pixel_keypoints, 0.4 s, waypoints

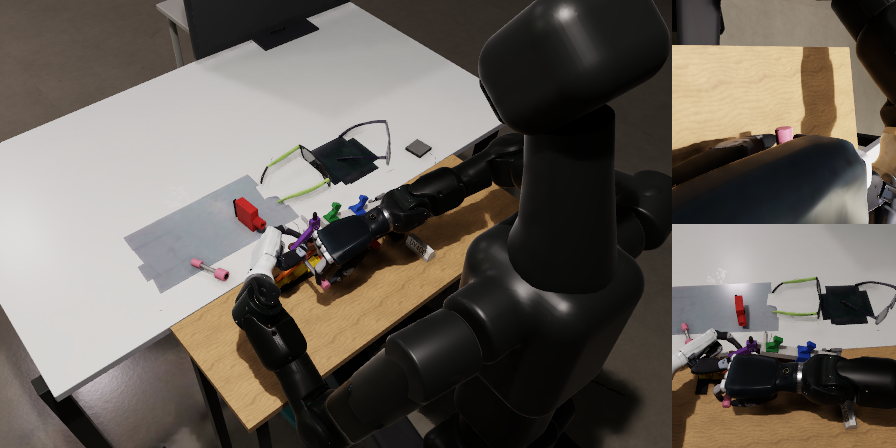R -23 114 1214, -33 91 24, -73 -9 -68, 15, tips -31 90 169, -32 130 175, -33 99 117, -52 101 114, -69 103 109. L -64 32 1265, 69 -14 71, -57 -71 41, 9, tips -7 94 171, -7 129 182, 6 98 122, 25 101 123, 44 103 122. Camera 1054, 0 -68 -74

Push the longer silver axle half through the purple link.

R512506498495592494487591503t500500500i500500500m500500500 L422540501465519499471530502t500499500i500500500
